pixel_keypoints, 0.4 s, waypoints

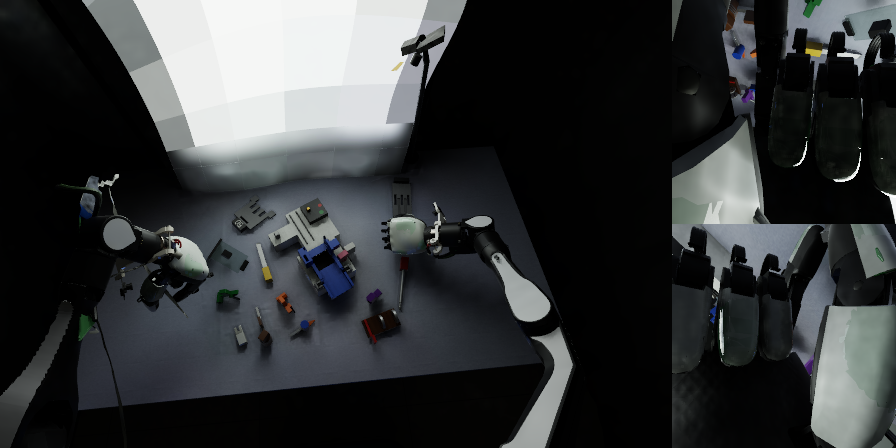R 188 38 1036, -3 60 80, 100 6 0, 8, tips 51 89 62, 56 59 68, 21 75 0, 32 74 -16, 44 72 -32. L -350 160 768, -10 97 22, 55 -13 82, 33, tips 37 -102 68, 39 -47 75, 15 -76 5, 30 -74 -7, 46 -73 -20. Camera 953, 0 -45 -89

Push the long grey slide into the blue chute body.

R571481495557520497564523495t500500500 L331533500344609503318623497t500501500i500500500
